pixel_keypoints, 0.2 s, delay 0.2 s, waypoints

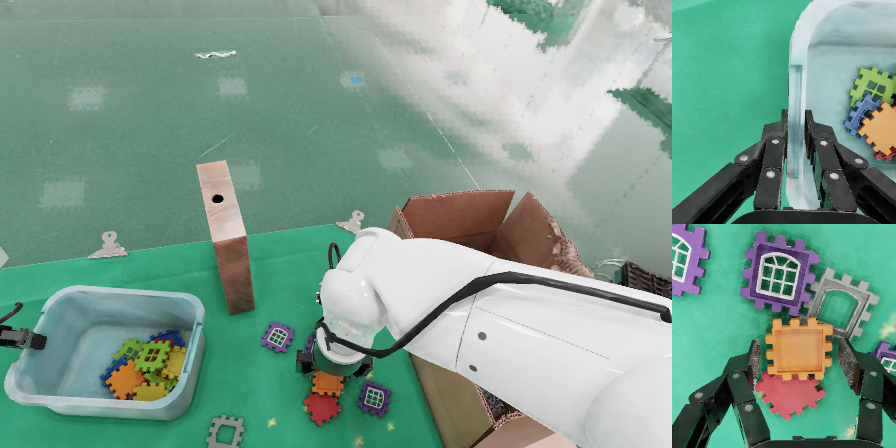R -13 269 717, -10 53 84, 99 8 7, 64. L -468 183 621, -2 37 93, 100 4 0, 13. Camera 745, 10 -63 -77

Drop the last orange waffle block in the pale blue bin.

R498703506475726506509729504 L141663500207678500192677500
